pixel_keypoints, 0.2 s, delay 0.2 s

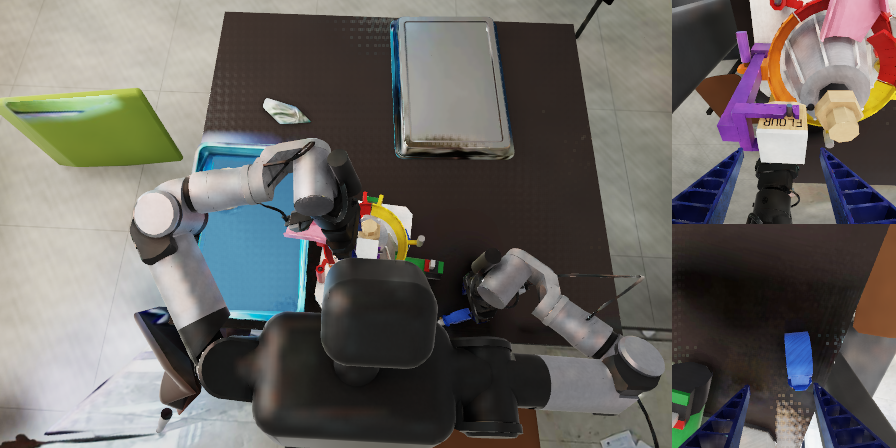R 350 211 1237, 4 33 94, 20 92 -33, 54. L 44 42 1020, 25 44 86, 14 -90 41, 66. Camera 1341, -1 -35 -94

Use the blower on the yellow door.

R644613511629607509637643510 L506489492522497495517556492
